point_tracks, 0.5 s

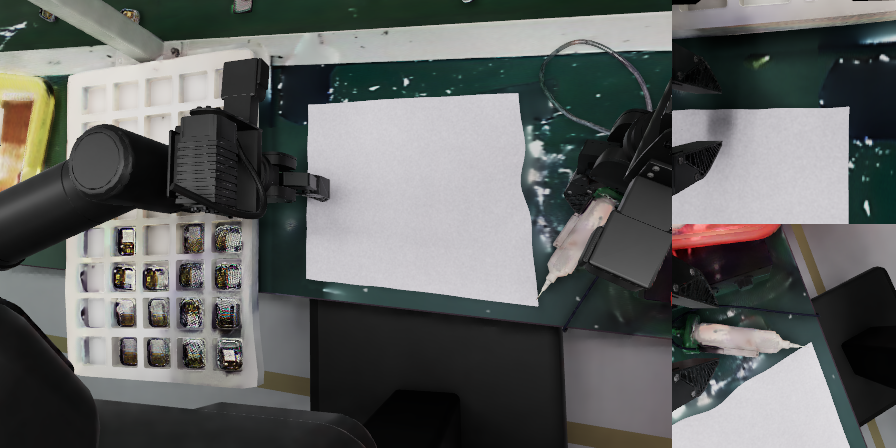R 286 -16 569, 20 30 93, -85 -42 32, 48. L -44 -44 744, 34 7 94, 94 -2 -33, 47. Camera 717, -32 -8 -95
0: (639.5, 163.0, 0.457)
1: (634.9, 222.4, 0.558)
2: (571.1, 196.2, 0.580)
10: (265.4, 180.0, 0.632)
11: (327.1, 191.5, 0.733)
12: (283.1, 193.3, 0.756)

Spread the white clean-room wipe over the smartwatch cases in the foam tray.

0: (637.2, 161.4, 0.448)
1: (632.2, 222.0, 0.550)
2: (566.9, 195.3, 0.571)
10: (271.5, 180.1, 0.642)
11: (330.2, 192.2, 0.745)
12: (286.8, 193.6, 0.766)
